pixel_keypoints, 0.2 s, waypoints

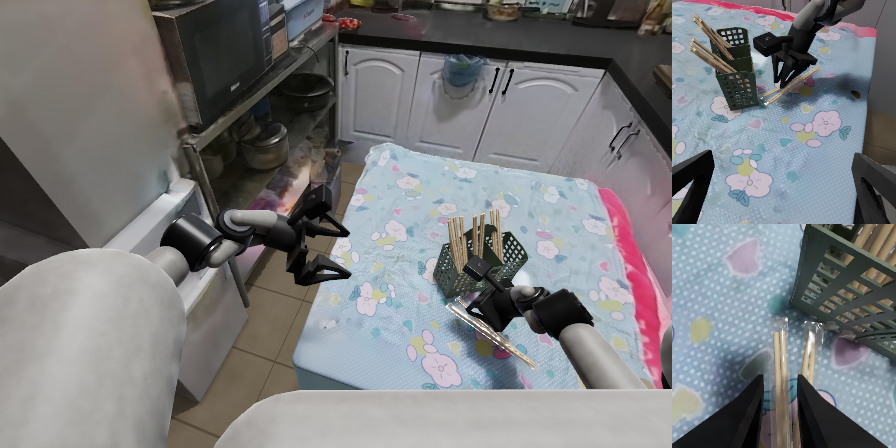R 311 190 750, -32 32 89, 74 -50 45, 21. L 13 50 578, 89 31 33, 1 72 -70, 89. Base. Camera 730, 0 -70 -71

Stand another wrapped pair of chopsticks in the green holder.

R677620505629640501640621505 L442511500 B500500500
